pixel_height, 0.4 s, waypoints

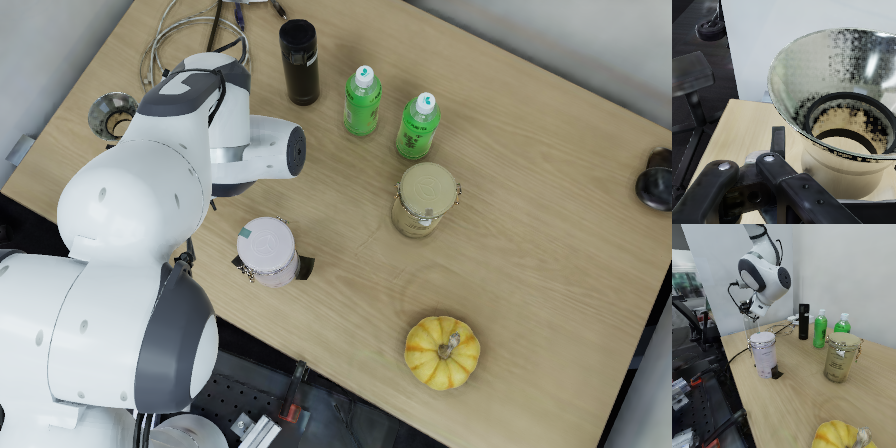R -346 1026 412, -86 43 27, 31 2 95, 64. Camera 1230, 0 97 24, 100 0 0

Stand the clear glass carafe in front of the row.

R122128197502498501453
